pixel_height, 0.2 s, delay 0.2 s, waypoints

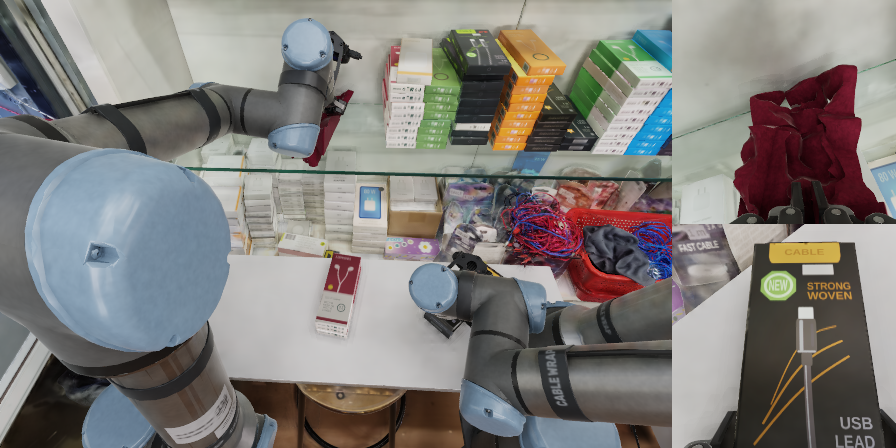R 263 750 403, 39 85 35, 66 0 -75, 88. L -46 455 755, 0 75 66, 93 24 -28, 10. Camera 773, -1 75 66, 100 2 0

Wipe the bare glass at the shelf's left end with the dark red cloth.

R456306023500500500500 L323109319500501500490
